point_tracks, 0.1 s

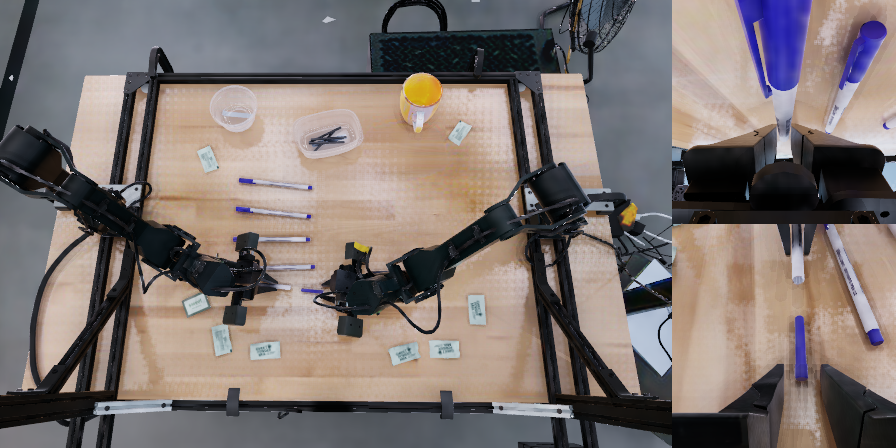R -19 137 958, -75 12 65, 10 -95 30, 20. L -132 126 955, 75 27 60, 11 -95 29, 8. Camera 972, -1 -31 -95
0: (373.7, 288.7, 0.881)
1: (325.8, 300.4, 0.952)
2: (327.9, 281.1, 0.964)
10: (219.0, 273.5, 0.882)
11: (272.8, 278.7, 0.959)
12: (270.8, 292.2, 0.951)

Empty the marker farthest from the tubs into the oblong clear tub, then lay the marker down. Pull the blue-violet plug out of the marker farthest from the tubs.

0: (374.3, 288.0, 0.869)
1: (324.7, 300.1, 0.939)
2: (327.0, 280.1, 0.951)
10: (217.0, 272.3, 0.870)
11: (272.3, 279.5, 0.943)
12: (271.0, 289.3, 0.937)
